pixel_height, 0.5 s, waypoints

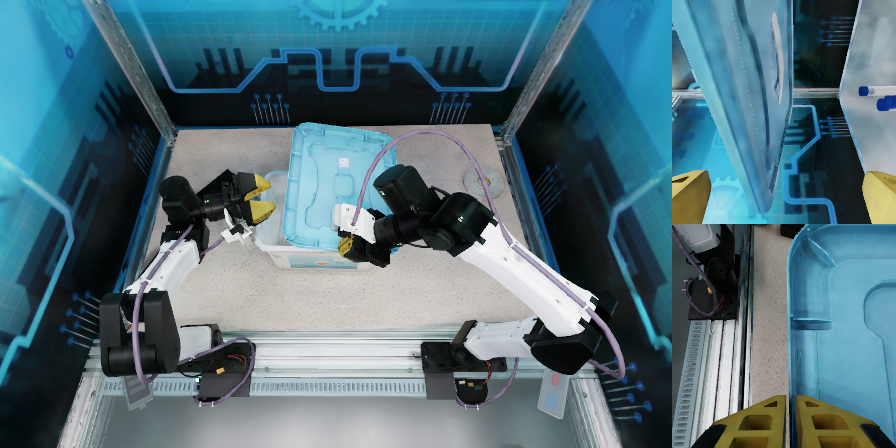R 13 641 312, -74 67 3, 3 -2 100, 2. L -153 675 458, 97 0 26, 0 100 0, 74. Camera 959, 0 87 50, 100 0 0

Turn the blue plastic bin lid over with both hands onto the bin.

R338254304503499498498 L268196284500500500501
